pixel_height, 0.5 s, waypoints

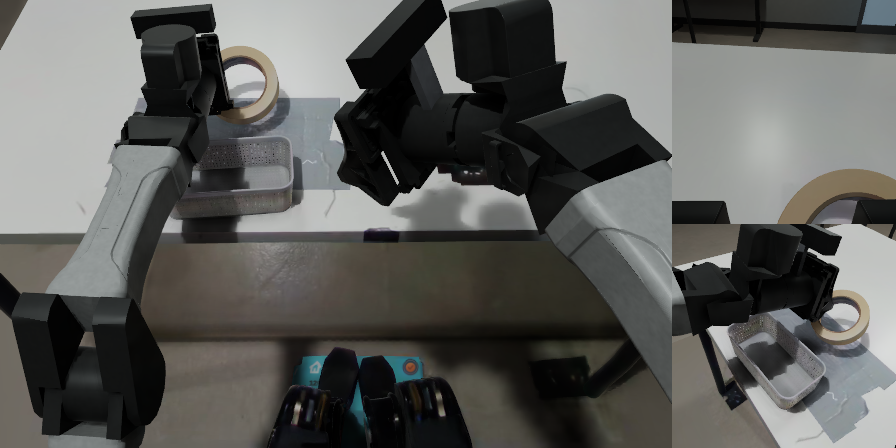R 17 425 381, -71 47 52, 57 -5 82, 48. L -195 546 640, -5 28 96, 100 -4 6, 21. Camera 611, -2 81 58, 100 2 0

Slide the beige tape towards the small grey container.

R361166177498499497499 L209101034494498503523
